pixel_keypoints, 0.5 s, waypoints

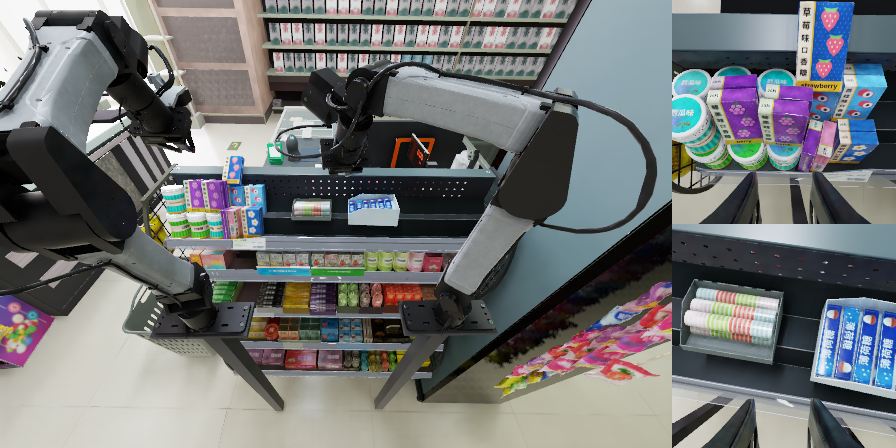R 9 -124 580, -12 27 96, 98 -8 15, 26. L -346 -176 553, -3 29 96, 100 0 3, 26. Camera 559, 1 -71 -71

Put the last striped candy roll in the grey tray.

R517376481504419494521419483 L312327500359386500341385500
